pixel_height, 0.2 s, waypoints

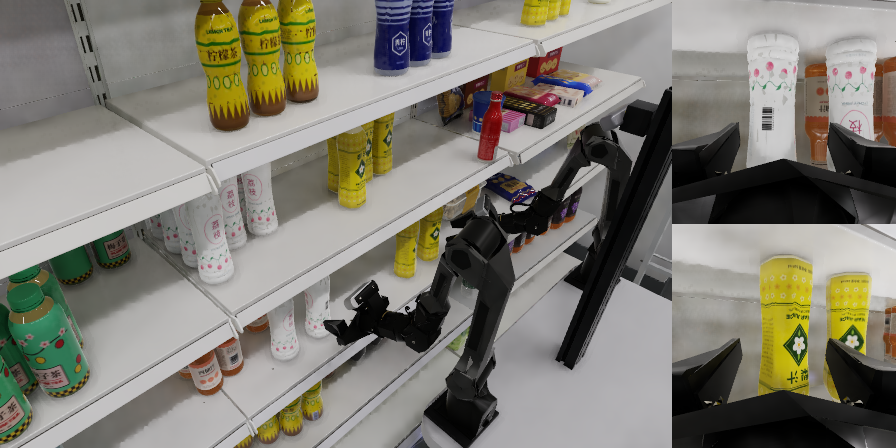R 332 827 1116, -87 40 30, -33 0 -95, 77. L 12 813 784, -72 39 58, -63 -1 -78, 78. Camera 928, 0 58 81, 100 0 0

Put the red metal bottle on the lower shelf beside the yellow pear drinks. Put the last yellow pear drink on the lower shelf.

R477231127500497500501 L350325141500486500501
